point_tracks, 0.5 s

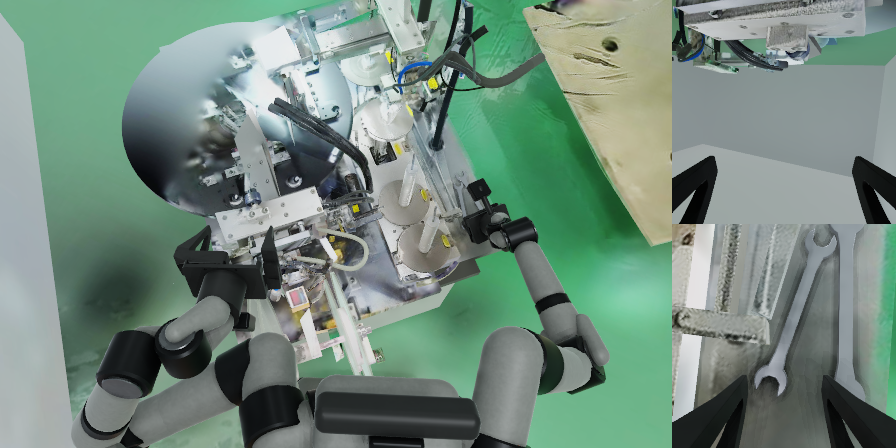R 348 -8 1356, -21 -9 97, 91 -39 16, 49. L -138 15 766, 8 -71 70, -100 -1 10, 89. Camera 1284, -1 -39 -92
0: (497.4, 225.1, 1.239)
1: (461.8, 226.0, 1.351)
2: (485.3, 215.3, 1.361)
10: (219.9, 302.4, 0.682)
11: (202.0, 233.8, 0.771)
12: (276.5, 234.6, 0.760)

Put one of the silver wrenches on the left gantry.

0: (495.2, 227.1, 1.249)
1: (459.9, 228.5, 1.360)
2: (483.1, 217.7, 1.371)
